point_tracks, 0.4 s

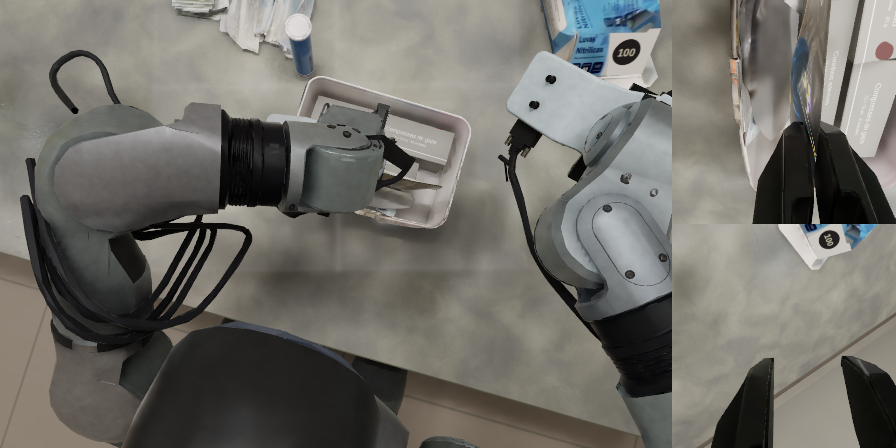R 248 -85 414, 42 -29 86, 42 -78 -47, 30. L 23 -64 540, 8 -3 100, 25 -97 -5, 3. Camera 695, 0 -7 -100
0: (640.4, 146.6, 0.310)
1: (602.6, 149.9, 0.425)
2: (643.3, 99.3, 0.402)
10: (351.5, 155.4, 0.421)
11: (359.0, 157.5, 0.540)
12: (353.9, 177.4, 0.541)

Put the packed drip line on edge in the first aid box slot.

0: (640.5, 146.2, 0.310)
1: (602.7, 149.6, 0.425)
2: (643.2, 99.4, 0.402)
10: (351.1, 164.6, 0.448)
11: (358.4, 165.9, 0.567)
12: (354.0, 182.2, 0.568)
